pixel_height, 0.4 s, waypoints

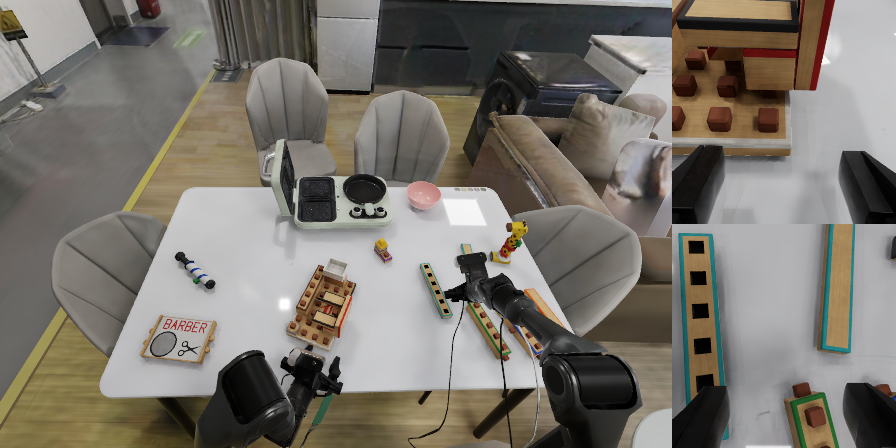R 387 775 493, 15 83 53, 98 -20 4, 59. L -14 846 334, 35 45 82, 92 -1 -39, 59. Camera 875, 2 73 69, 100 -2 0

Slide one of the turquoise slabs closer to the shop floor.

R460293082462499506501 L323355033502500499501
